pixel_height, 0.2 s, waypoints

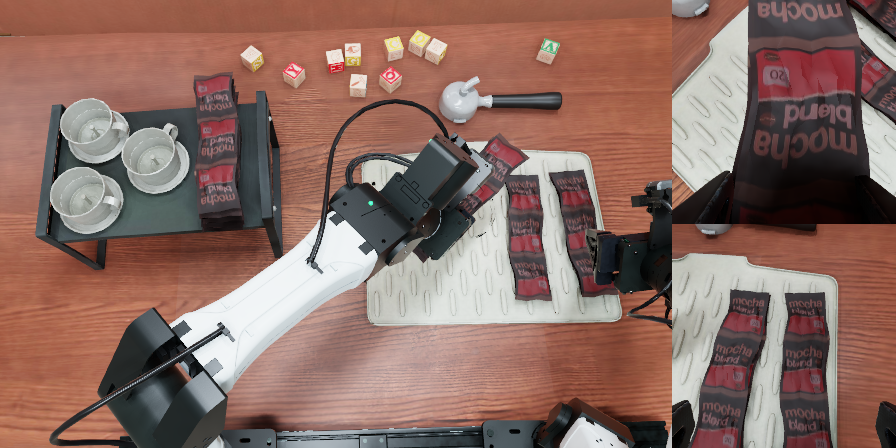R 367 718 248, -8 73 67, 99 1 11, 86. L 124 709 286, 42 81 40, 69 -1 -73, 54. Camera 895, -3 94 35, 100 3 0

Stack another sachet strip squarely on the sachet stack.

R604249150496510500501 L414187234506480495459
